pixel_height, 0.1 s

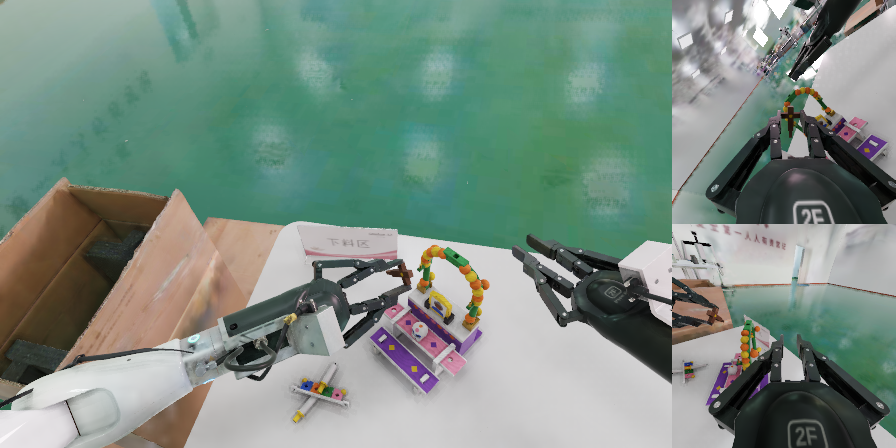R 214 483 334, -51 17 84, 84 -9 53, 23. L 30 479 299, 89 14 43, 24 67 -70, 33. Camera 719, -9 76 64, 99 12 0

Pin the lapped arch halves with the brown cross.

R528249236500500500501 L417264261478486473481
